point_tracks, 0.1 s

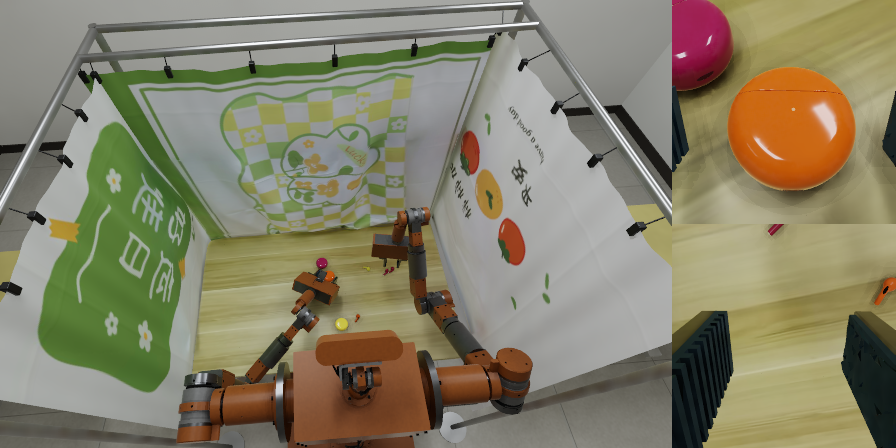R 206 147 1343, 1 57 82, 99 8 -7, 41. L -38 216 1482, 33 -24 91, 91 34 -24, 69. Camera 1395, -2 -54 -84
0: (395.3, 246.6, 1.244)
1: (383.2, 262.6, 1.345)
2: (399.6, 264.1, 1.340)
10: (315.7, 288.3, 1.372)
11: (336.5, 280.6, 1.471)
12: (317.0, 272.6, 1.492)

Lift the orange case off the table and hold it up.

0: (395.3, 246.6, 1.244)
1: (383.5, 262.7, 1.345)
2: (399.3, 264.0, 1.340)
10: (316.3, 287.7, 1.387)
11: (336.8, 280.2, 1.486)
12: (317.6, 272.5, 1.507)
